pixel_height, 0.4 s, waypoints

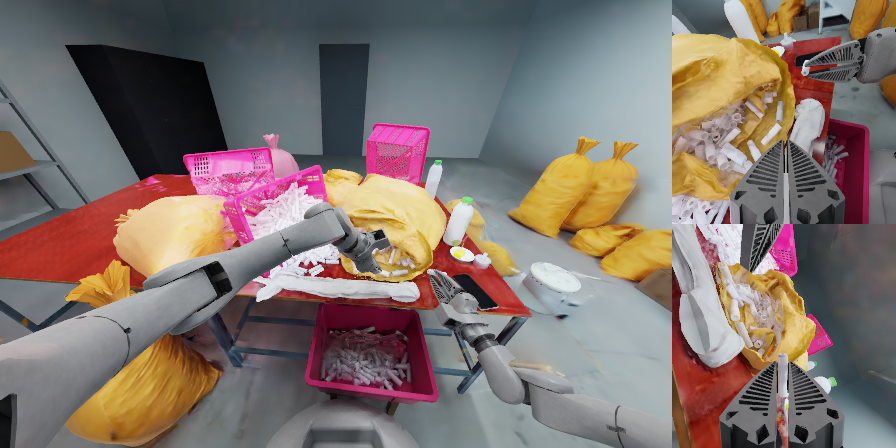R 361 564 516, -11 3 99, 36 -93 7, 17. L 155 551 531, 48 81 33, 24 24 -94, 4. Base. Camera 659, 0 55 83, 100 0 0

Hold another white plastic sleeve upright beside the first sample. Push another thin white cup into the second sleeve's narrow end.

R438271095501505538487 L350267088493483498507 B500500500
